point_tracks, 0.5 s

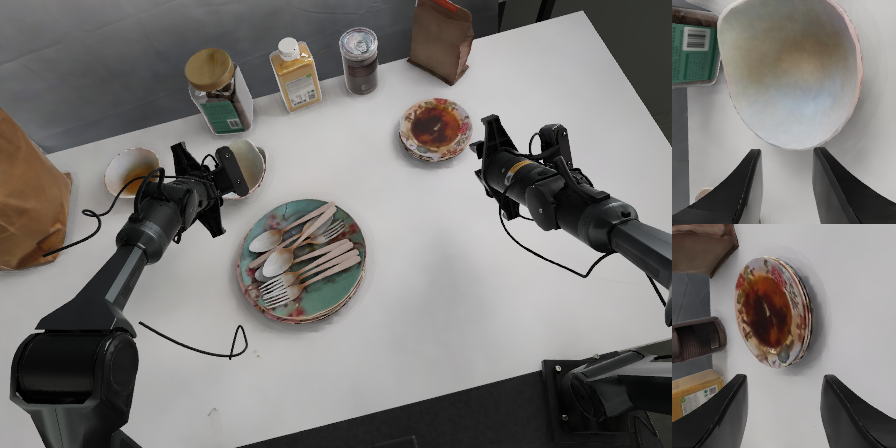R 235 -106 801, -17 -34 92, 32 87 38, 40. L -224 -70 882, 1 -20 98, 38 91 18, 25. Camera 838, -12 -42 -90
0: (518.9, 177.5, 0.690)
1: (477.0, 141.5, 0.789)
2: (484.7, 175.5, 0.812)
10: (190.7, 194.5, 0.765)
11: (215.9, 196.3, 0.886)
12: (205.4, 173.3, 0.878)

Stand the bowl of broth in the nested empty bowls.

0: (518.8, 177.4, 0.690)
1: (476.9, 141.2, 0.789)
2: (484.6, 175.5, 0.812)
10: (136.1, 192.0, 0.763)
11: (177.8, 191.5, 0.882)
12: (152.9, 187.5, 0.883)
